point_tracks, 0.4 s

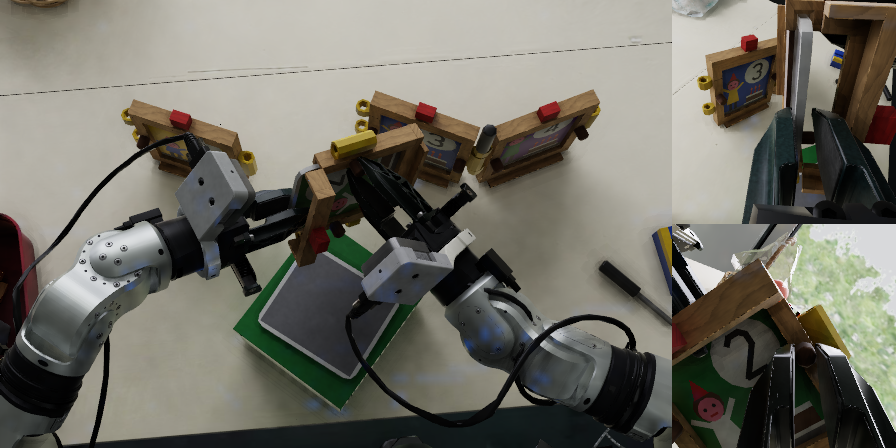R 23 -42 752, -66 -74 12, 60 -62 -51, 12. L -31 -16 784, 86 -31 41, 47 78 -41, 12. Camera 946, 0 -28 -96
0: (459.3, 280.4, 0.738)
1: (351.4, 185.8, 0.760)
2: (374.4, 161.5, 0.744)
10: (173.4, 249.1, 0.735)
11: (309.5, 219.8, 0.778)
12: (292.8, 191.8, 0.791)

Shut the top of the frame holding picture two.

0: (459.4, 280.5, 0.737)
1: (353.7, 183.0, 0.756)
2: (368.2, 167.5, 0.746)
10: (151.4, 254.6, 0.729)
11: (289.6, 223.7, 0.771)
12: (273.5, 196.2, 0.784)
